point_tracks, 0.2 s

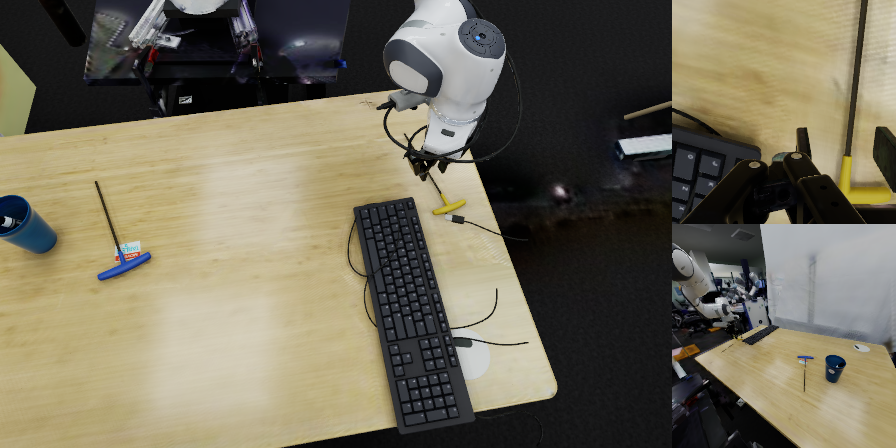R 203 -111 908, 0 43 90, 92 -36 17, 44. Camera 820, 1 -45 -89
0: (445.0, 136.2, 0.800)
1: (418.7, 176.5, 0.903)
2: (445.4, 166.1, 0.914)

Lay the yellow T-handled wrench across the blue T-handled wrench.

0: (451.2, 143.0, 0.812)
1: (424.2, 182.4, 0.913)
2: (450.6, 172.9, 0.924)
